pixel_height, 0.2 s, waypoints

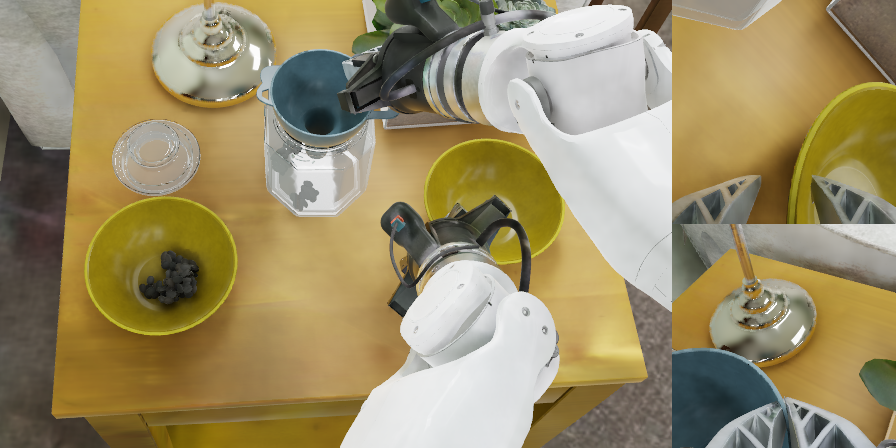R 57 683 510, -53 66 54, 79 14 60, 5. L 155 802 390, 4 75 66, 65 -53 55, 26. Camera 835, 5 89 44, 100 -6 0

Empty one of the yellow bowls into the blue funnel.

R355071152500500500495 L440234034500500500504
